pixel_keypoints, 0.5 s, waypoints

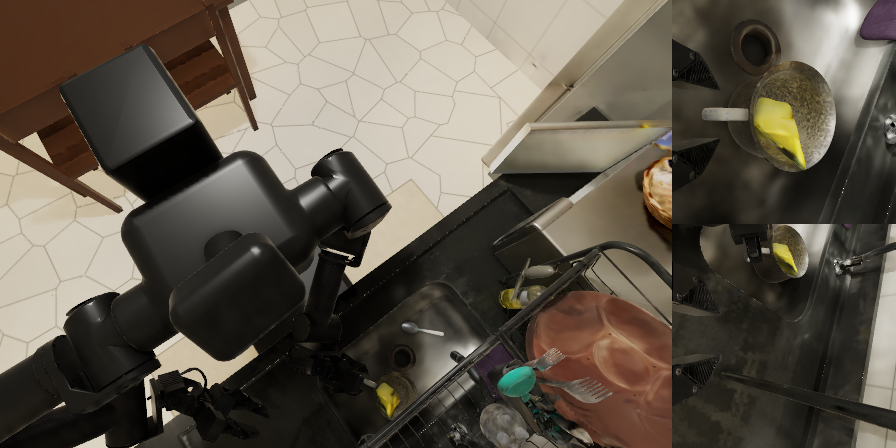R -190 496 899, 64 56 52, -51 82 -26, 36. L 77 478 1100, 60 47 64, -37 88 -29, 44. Camera 1181, 0 -31 -95

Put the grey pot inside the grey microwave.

R386774500432777501417814499 L498721508519745508525719505
